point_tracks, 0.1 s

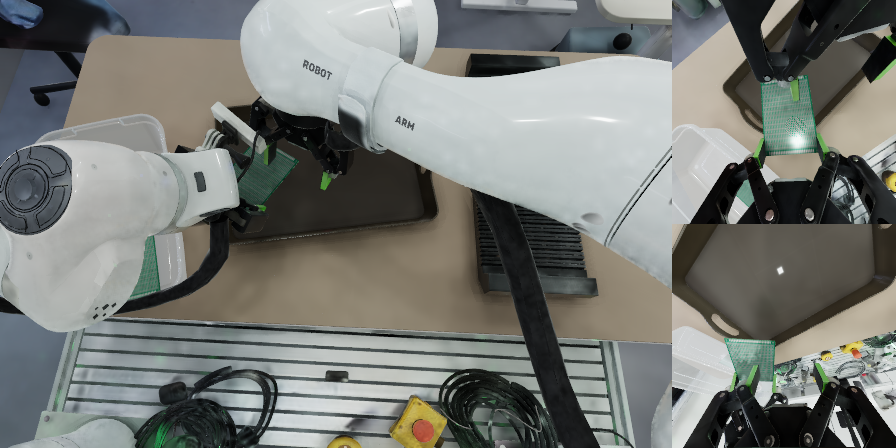R -58 -75 641, -16 60 78, 90 41 -14, 83. L -148 -39 657, 24 -4 97, 84 51 -18, 80. Camera 741, 0 -34 -94
0: (305.0, 108.0, 0.547)
1: (266.6, 159.8, 0.649)
2: (328.1, 187.3, 0.634)
10: (195.1, 197.0, 0.541)
11: (265.3, 214.9, 0.648)
12: (213.3, 182.1, 0.667)

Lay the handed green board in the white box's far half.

0: (321.6, 121.7, 0.535)
1: (282.6, 174.5, 0.637)
2: (349.1, 195.0, 0.627)
10: (172.0, 185.9, 0.541)
11: (234.9, 198.2, 0.652)
12: (203.5, 180.0, 0.663)
